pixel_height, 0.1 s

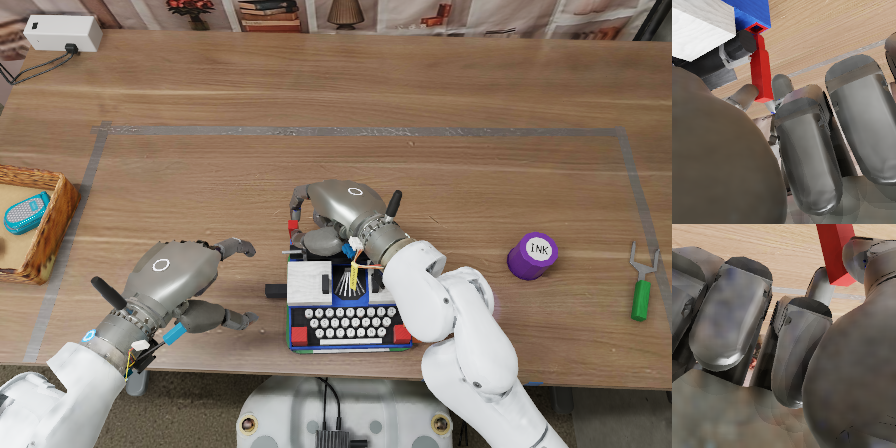R -67 650 313, -49 87 5, -5 3 -100, 10, tips -56 -153 227, -56 -172 228, -30 -138 134, -6 -138 134, 8 -149 123. L -136 642 213, 31 94 14, -10 -12 99, 78, tips -78 121 222, -78 215 222, -35 150 122, -17 156 123, 5 158 114. Camera 778, -1 90 44, 100 1 0

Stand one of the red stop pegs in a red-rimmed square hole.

R296228124500500500490t500500500 L241288136500500500502t500500500i500499500l500500500
